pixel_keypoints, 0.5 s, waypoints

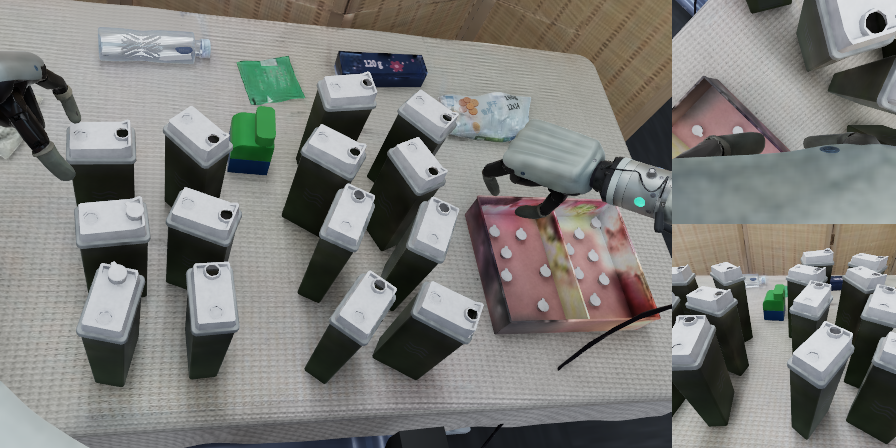R 235 -32 881, -39 60 70, -77 -63 11, 31, tips -13 96 120, -29 121 145, -31 81 89, -41 86 70, -56 84 59. L -287 -85 688, 47 58 66, -23 -65 73, 94, tips -11 71 140, -2 152 148, 13 80 96, 28 85 79, 41 88 63. Camera 853, 25 -49 -83

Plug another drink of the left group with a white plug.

R737451660697542640674502648t500500499i500500500 L142253498236335501228428496i500500500
